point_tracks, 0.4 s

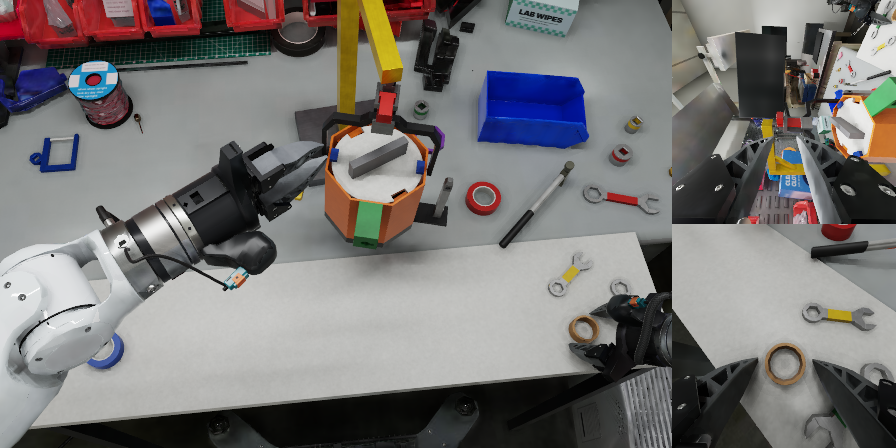R 386 164 908, -39 9 92, 64 -69 34, 60. L -20 -79 617, 81 -53 25, 1 44 90, 27. Camera 899, 0 -44 -90
0: (653.7, 335.9, 0.798)
1: (572.2, 349.3, 0.894)
2: (598.1, 310.4, 0.922)
10: (218.6, 208.8, 0.586)
11: (317.4, 161.0, 0.638)
12: (315.9, 136.4, 0.596)

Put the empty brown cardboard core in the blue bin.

0: (653.7, 335.8, 0.798)
1: (582.1, 334.5, 0.905)
2: (588.5, 324.8, 0.911)
10: (218.8, 209.0, 0.586)
11: (317.6, 161.1, 0.637)
12: (316.1, 136.6, 0.596)
